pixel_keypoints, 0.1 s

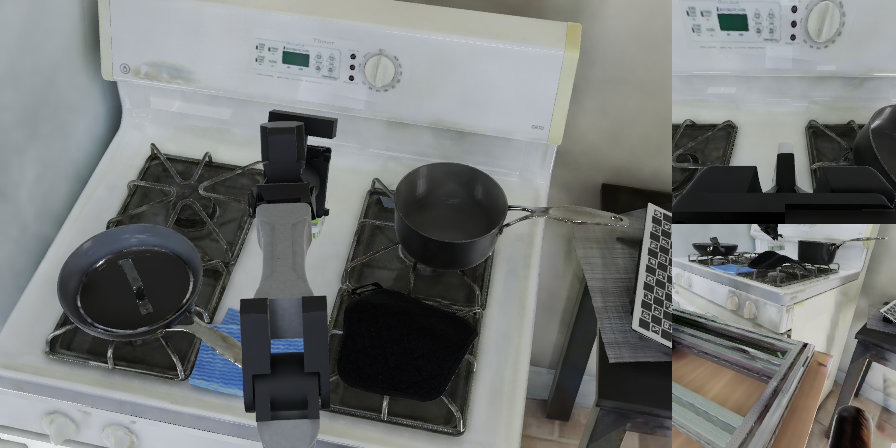R -36 -36 1434, 21 -23 95, 97 16 -18, 14. Camera 1141, 0 -69 -73

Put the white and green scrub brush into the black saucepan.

R462459469476423469490427470
